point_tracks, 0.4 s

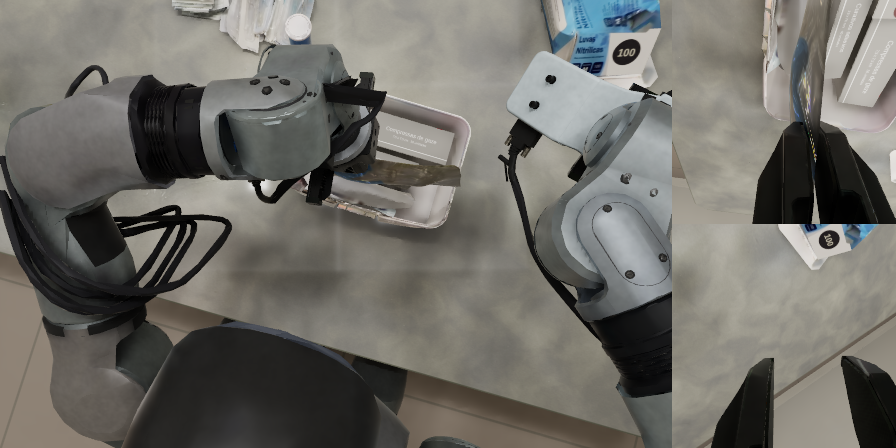R 248 -85 414, 42 -29 86, 42 -78 -47, 30. L 23 -63 484, 25 15 96, 14 -98 12, 3. Camera 695, 0 -7 -100
0: (640.4, 146.6, 0.310)
1: (602.6, 149.9, 0.425)
2: (643.3, 99.3, 0.402)
10: (326.6, 119.0, 0.370)
11: (360.0, 151.1, 0.486)
12: (356.9, 173.1, 0.483)

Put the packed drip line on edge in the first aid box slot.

0: (640.5, 146.2, 0.310)
1: (602.7, 149.6, 0.425)
2: (643.2, 99.4, 0.402)
10: (343.8, 125.1, 0.368)
11: (363.6, 147.2, 0.487)
12: (359.9, 166.4, 0.486)
